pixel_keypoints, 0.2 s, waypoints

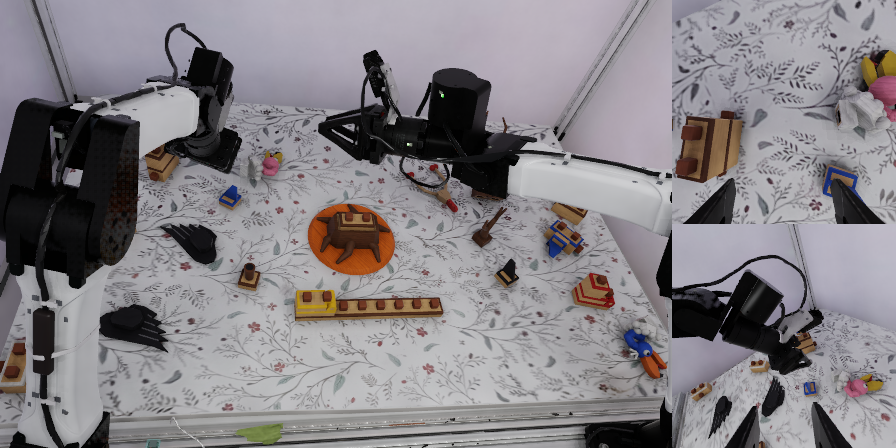R -8 -148 701, -95 -19 24, 30 -41 86, 39. L -235 -127 843, -20 12 97, 93 33 15, 68. Camera 699, 15 -62 -77

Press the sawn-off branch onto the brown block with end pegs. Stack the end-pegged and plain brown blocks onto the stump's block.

R556394506473397524485378514 L333338477375384478326357486
